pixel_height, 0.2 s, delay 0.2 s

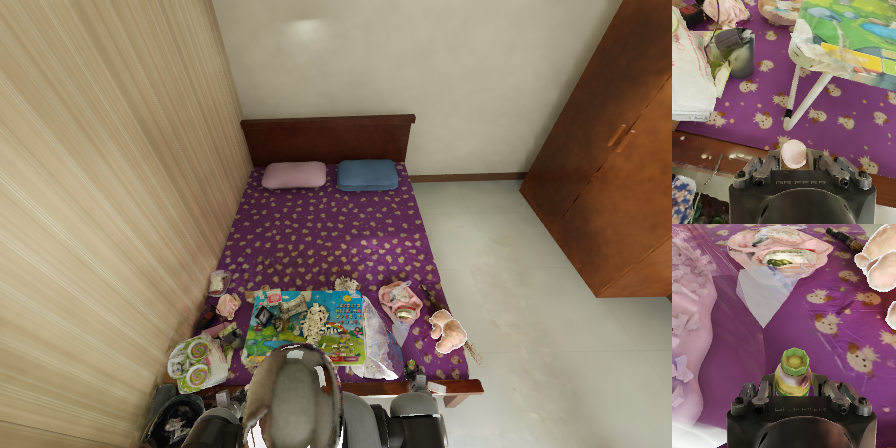R 341 1587 501, 6 66 75, 100 0 -8, 43. L -449 1421 353, 2 79 61, 97 -16 18, 32. Camera 1607, -2 72 70, 100 3 0

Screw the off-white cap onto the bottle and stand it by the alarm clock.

R414360103499500500457 L256385234502506497468
